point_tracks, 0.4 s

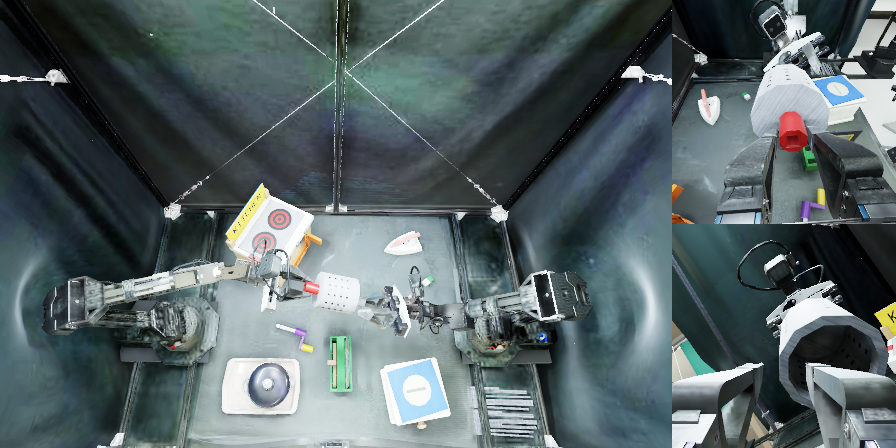R 62 209 950, -94 -19 -28, -15 -51 85, 33. L -70 160 947, 93 23 28, -6 86 -51, 26. Camera 1231, 1 -44 -90
0: (403.4, 313.3, 0.983)
1: (362.9, 314.7, 0.928)
2: (358.7, 300.1, 0.973)
10: (260.5, 278.9, 0.914)
11: (307.1, 296.6, 0.935)
12: (308.8, 279.3, 0.959)

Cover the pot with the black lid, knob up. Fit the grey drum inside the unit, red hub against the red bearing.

0: (399.0, 312.5, 0.979)
1: (357.8, 313.9, 0.925)
2: (353.9, 299.6, 0.968)
10: (260.5, 278.8, 0.914)
11: (307.5, 291.6, 0.942)
12: (308.3, 284.1, 0.952)
